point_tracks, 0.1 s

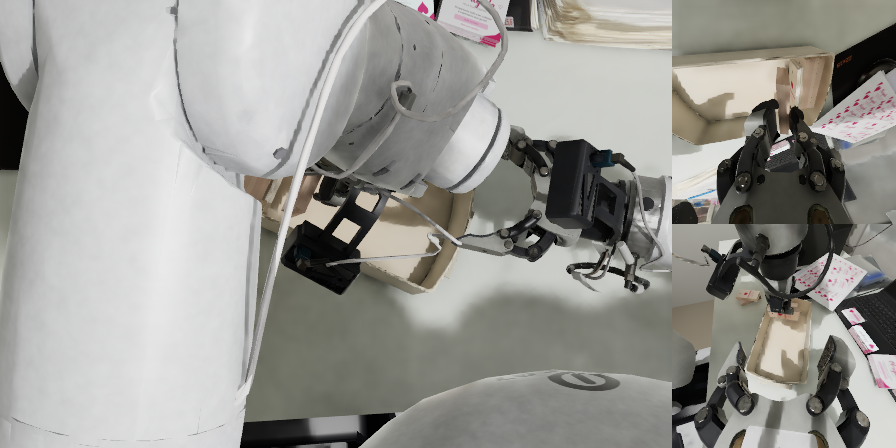R 125 -36 761, -96 -18 19, 22 -95 21, 104. L -19 -55 810, -37 9 93, -84 -45 -29, 14. Camera 876, 20 -18 -96
0: (591.9, 208.7, 0.738)
1: (452.6, 248.1, 0.748)
2: (476.5, 127.3, 0.774)
10: (364.2, 150.1, 0.699)
11: (303.8, 162.7, 0.805)
12: (331.4, 178.1, 0.815)

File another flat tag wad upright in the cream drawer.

0: (591.9, 208.7, 0.738)
1: (452.5, 248.5, 0.748)
2: (476.5, 127.0, 0.774)
10: (349.7, 154.6, 0.725)
11: (296.1, 168.8, 0.833)
12: (316.9, 180.4, 0.840)
